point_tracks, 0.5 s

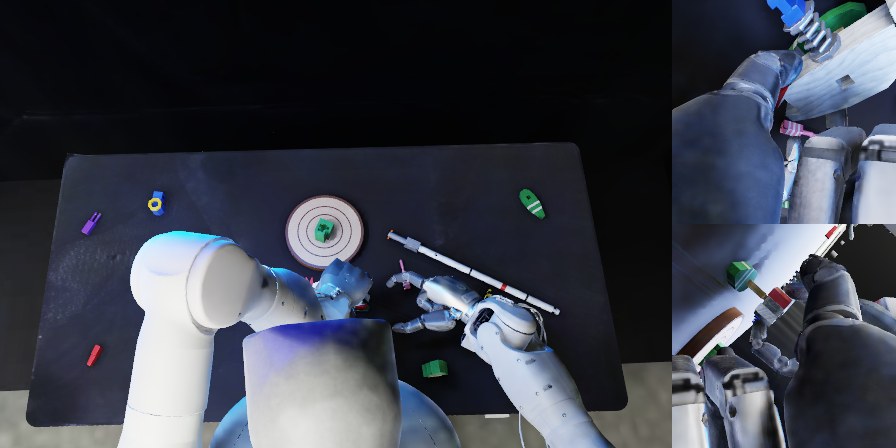R 125 169 1203, -79 34 51, 8 88 -46, 78, tips -58 -51 203, -58 -144 203, -26 -75 100, -5 -78 94, 13 -85 83. L 34 150 1203, 0 33 95, 25 -92 32, 32, tips -44 77 196, -46 121 199, -25 76 99, -4 79 94, 15 84 84. Camera 1231, -1 -36 -93
0: (450.9, 291.0, 1.142)
1: (394.9, 285.2, 1.226)
2: (401.3, 331.5, 1.180)
3: (-0.058, -0.051, 0.203)
4: (-0.058, -0.144, 0.203)
5: (-0.026, -0.075, 0.100)
6: (-0.005, -0.078, 0.094)
7: (0.013, -0.085, 0.083)
10: (354.7, 285.0, 1.090)
11: (356.0, 286.5, 1.211)
12: (349.8, 311.2, 1.195)
13: (-0.044, 0.077, 0.196)
14: (-0.046, 0.121, 0.199)
15: (-0.025, 0.076, 0.099)
16: (-0.004, 0.079, 0.094)
17: (0.015, 0.084, 0.084)

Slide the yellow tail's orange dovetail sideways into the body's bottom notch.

0: (451.0, 290.9, 1.142)
1: (394.9, 284.6, 1.226)
2: (401.3, 331.8, 1.180)
4: (-0.057, -0.144, 0.203)
10: (354.7, 285.6, 1.093)
11: (354.0, 294.6, 1.210)
12: (351.6, 304.0, 1.204)
14: (-0.045, 0.120, 0.198)
